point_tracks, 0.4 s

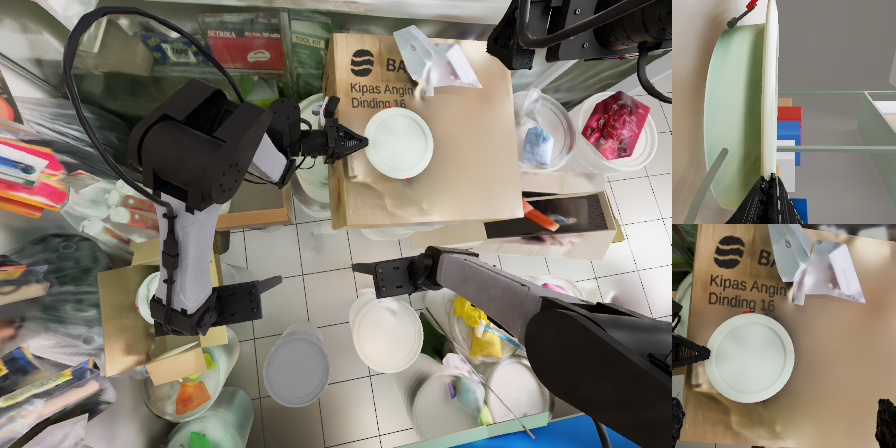R 224 -208 280, -10 -40 91, 99 -13 6, 94. L 62 -186 569, 98 -7 16, 15 -11 -98, 3. Camera 568, 8 -16 -98
0: (682.0, -9.8, 0.171)
1: (487.3, 42.7, 0.277)
2: (583.5, 33.8, 0.283)
10: (310.4, 143.4, 0.549)
11: (364.5, 140.2, 0.558)
12: (361.9, 144.5, 0.580)

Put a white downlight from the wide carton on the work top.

0: (682.1, -10.0, 0.171)
1: (487.4, 42.5, 0.277)
2: (583.6, 33.6, 0.283)
10: (310.7, 135.5, 0.535)
11: (366.4, 131.4, 0.539)
12: (364.4, 135.0, 0.559)
